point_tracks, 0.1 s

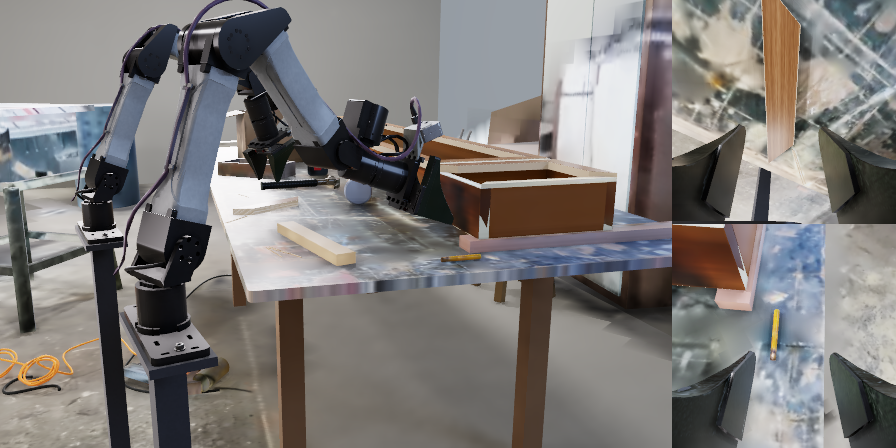R 178 -21 1111, 91 26 33, 29 18 -94, 68. L -168 -125 1612, 27 84 46, 72 14 -68, 66. Camera 331, -1 -97 -23
0: (377.3, 193.0, 1.071)
1: (427.3, 208.1, 1.152)
2: (449.7, 216.4, 1.070)
10: (254.0, 131.5, 1.556)
11: (280.7, 176.3, 1.583)
12: (258.9, 173.2, 1.641)

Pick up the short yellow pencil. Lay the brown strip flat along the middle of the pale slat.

0: (384.3, 205.5, 1.100)
1: (436.2, 211.8, 1.177)
2: (457.0, 221.7, 1.094)
10: (254.0, 132.0, 1.558)
11: (280.5, 176.7, 1.585)
12: (258.6, 173.5, 1.643)
